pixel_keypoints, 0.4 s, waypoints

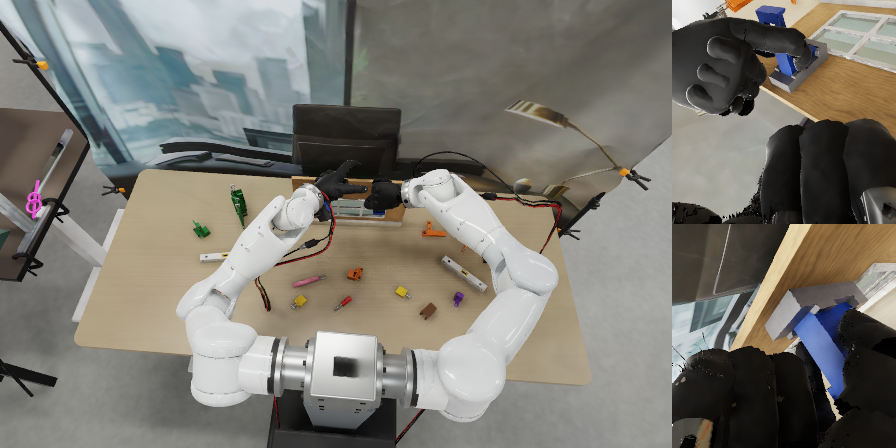R 134 -82 1251, 6 1 100, 99 15 -6, 30, tips -25 -131 205, -19 -166 198, -21 -125 110, -6 -125 109, 8 -117 98. L 62 -101 1153, 95 17 26, -8 -68 73, 94, tips -72 79 200, -53 216 201, -19 123 108, -9 124 93, 8 116 92. Camera 1262, 2 -50 -86

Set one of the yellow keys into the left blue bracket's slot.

R545455482533458484552462483t500500500i501501500 L482436500519431500524467500
